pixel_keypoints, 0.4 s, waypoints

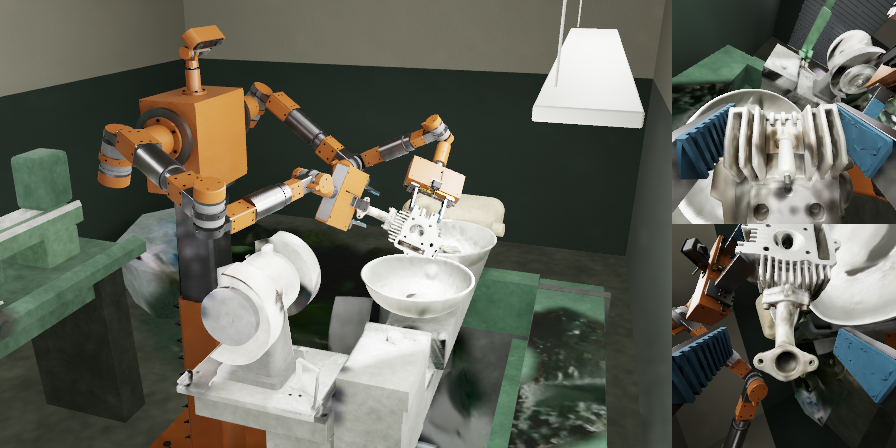R 84 -44 1860, 58 23 78, -38 92 1, 84. L 246 -34 1893, -28 76 -59, -92 -38 -4, 74. Camera 880, 0 -94 -34

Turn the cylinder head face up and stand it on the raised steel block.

R519471533550462531536508534 L598434500581476500598487500
